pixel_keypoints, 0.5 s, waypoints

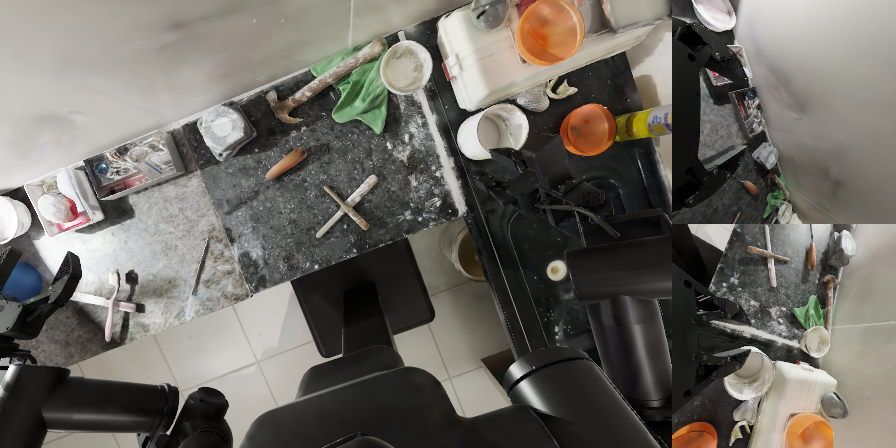R 307 -126 712, -29 -48 83, 78 -62 -8, 43. L -516 37 621, 9 -87 49, 100 7 -6, 103. Camera 880, -3 10 -99

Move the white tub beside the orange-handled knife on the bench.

R696426532642405526671380527
